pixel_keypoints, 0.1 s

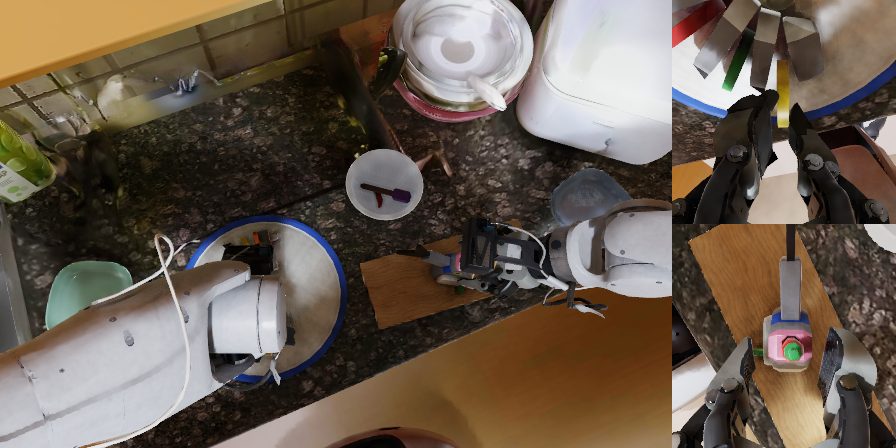R 196 61 767, -66 14 74, 17 -93 32, 52. L -100 172 738, 1 33 94, 100 -2 0, 7. Camera 812, 0 -33 -94

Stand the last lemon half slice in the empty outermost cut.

R702549503626592504630528502 L420657510439673509426674509
